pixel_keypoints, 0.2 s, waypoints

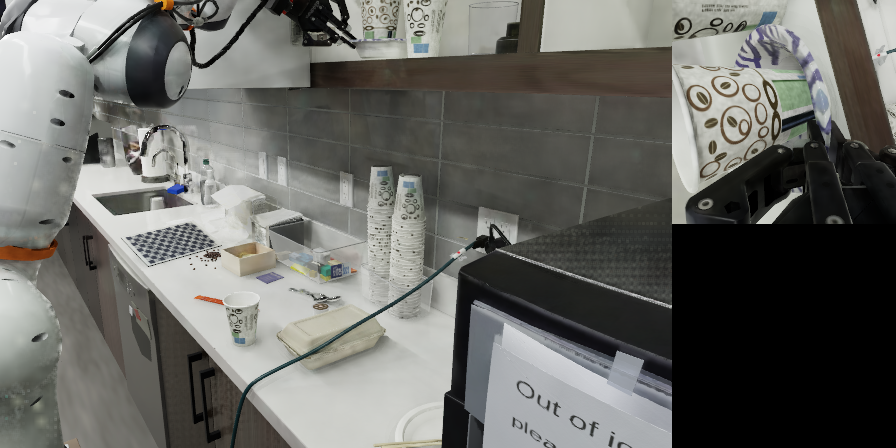R 32 -373 1048, 81 51 28, -57 81 14, 10. Camera 626, 0 -96 -27

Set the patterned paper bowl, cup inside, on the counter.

R462161496514211496508223495
